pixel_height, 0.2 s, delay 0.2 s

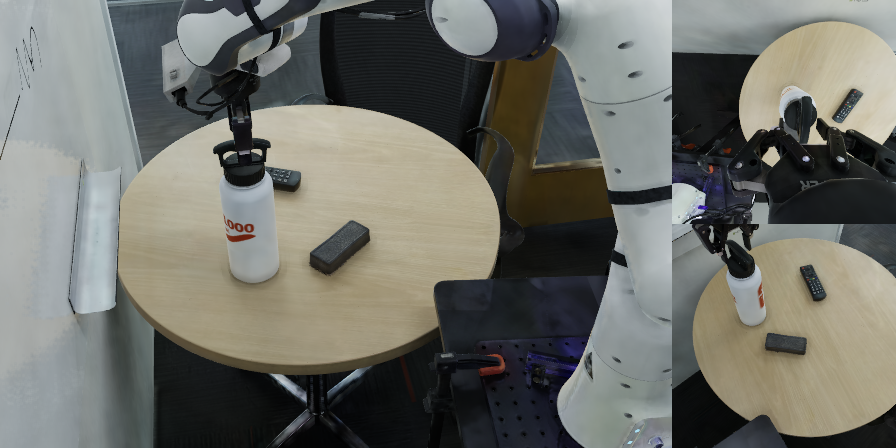R -157 737 1009, 0 100 0, -18 0 98, 60. Camera 1010, -1 67 75, 100 1 0

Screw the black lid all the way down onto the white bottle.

R242131307500500500500
